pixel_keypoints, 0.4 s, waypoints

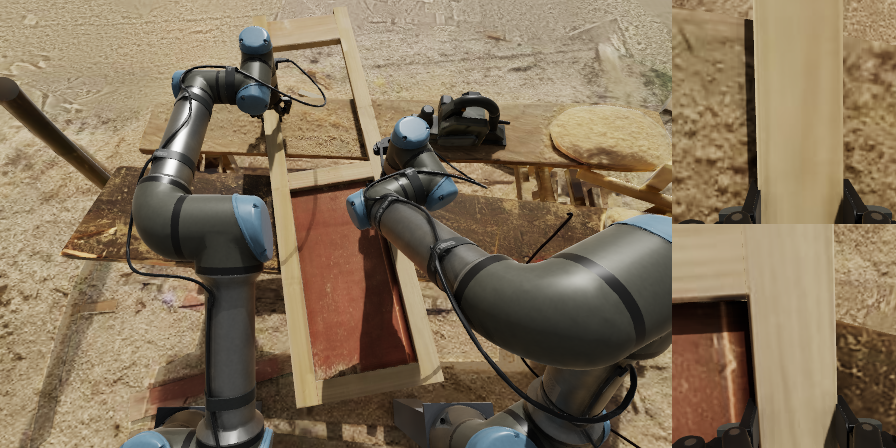R 147 -70 1012, -1 37 93, 99 -14 7, 50. L -203 -332 1121, -3 30 95, 99 -14 8, 51. Camera 932, 1 -38 -92

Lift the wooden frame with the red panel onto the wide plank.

R557435504545466504556464502 L431308503442344501432346504
